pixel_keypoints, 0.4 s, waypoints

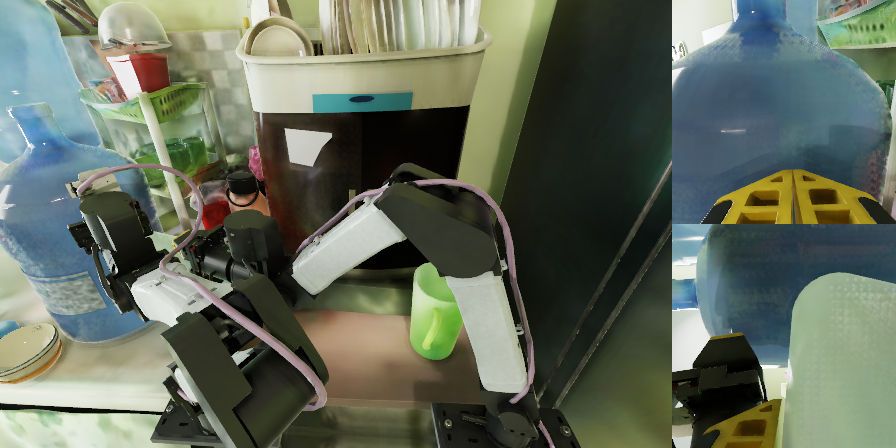R -281 42 549, -91 -21 37, 2 85 53, 9. L -420 -31 544, -68 -49 54, 73 -37 57, 0. Camera 559, -3 -86 -52

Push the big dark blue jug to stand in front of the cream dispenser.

R399560497345529502349542494 L288528495274472496261478496
